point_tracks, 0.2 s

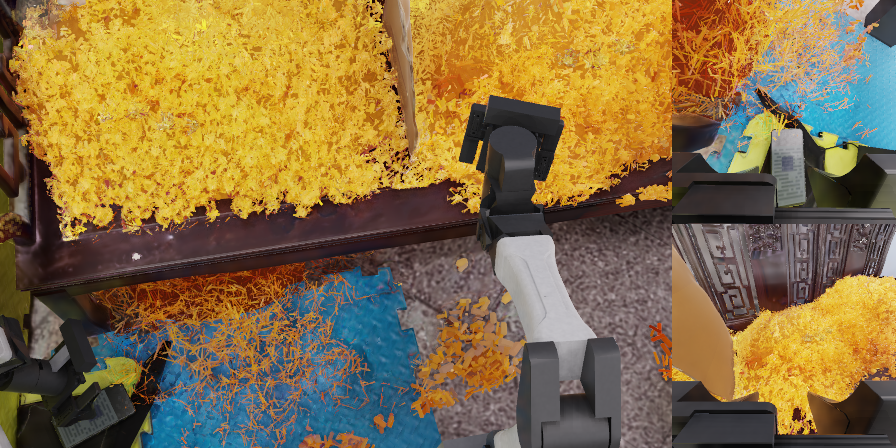R 249 -127 1222, 21 -71 67, 98 20 -9, 74. L -448 308 1478, 55 23 80, 47 71 -53, 74. Camera 1562, 0 -38 -93
0: (499.7, 193.2, 1.141)
1: (474.3, 130.9, 1.226)
2: (538.1, 143.2, 1.217)
10: (25.3, 393.3, 1.382)
11: (91.2, 420.2, 1.453)
12: (74.6, 376.7, 1.503)

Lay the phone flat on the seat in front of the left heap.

0: (499.9, 193.2, 1.141)
1: (474.3, 130.9, 1.226)
2: (538.2, 143.2, 1.217)
10: (26.1, 394.7, 1.384)
11: (91.8, 421.7, 1.455)
12: (75.4, 378.5, 1.505)
